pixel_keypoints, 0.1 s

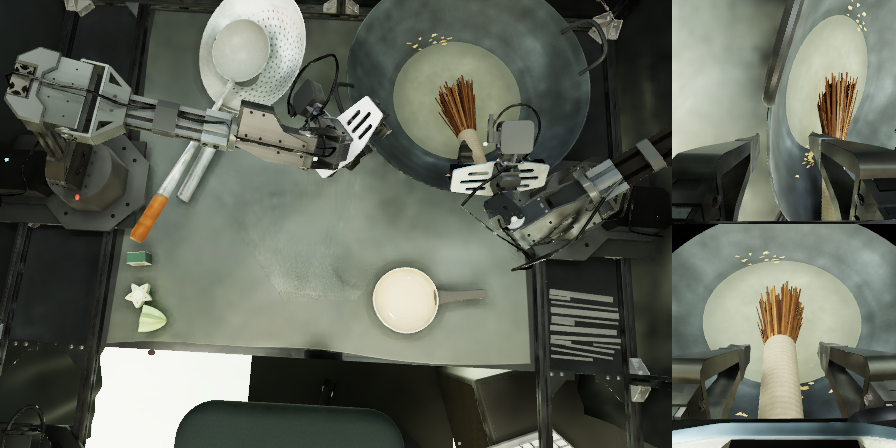R 252 -138 882, -4 -69 72, 100 -6 0, 53. L 72 -149 900, 51 -22 83, 60 -61 -52, 40. Camera 1012, 1 -22 -98

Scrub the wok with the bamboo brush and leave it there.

R672441443628372446675369447 L495391466542362469519401473
